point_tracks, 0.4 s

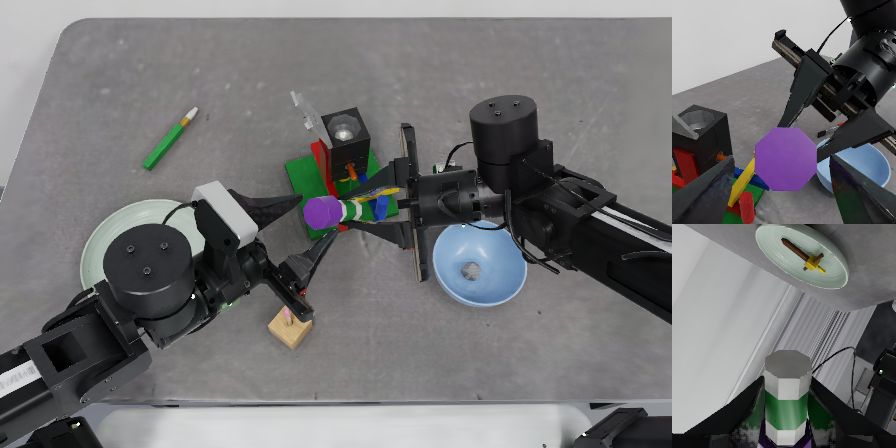R 14 -15 567, -93 10 35, 10 99 1, 24. L -26 -5 525, 73 -47 50, 67 65 -36, 53. Camera 713, 0 -46 -89
0: (454.7, 198.7, 0.526)
1: (346.5, 191.5, 0.567)
2: (350.4, 229.5, 0.567)
10: (215.7, 278.9, 0.465)
11: (334.5, 242.0, 0.512)
12: (289.6, 197.6, 0.538)

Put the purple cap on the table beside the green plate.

0: (455.1, 198.6, 0.525)
1: (347.6, 201.5, 0.566)
2: (349.5, 219.1, 0.566)
10: (222.4, 273.8, 0.469)
11: (340.5, 238.3, 0.514)
12: (295.6, 194.1, 0.542)
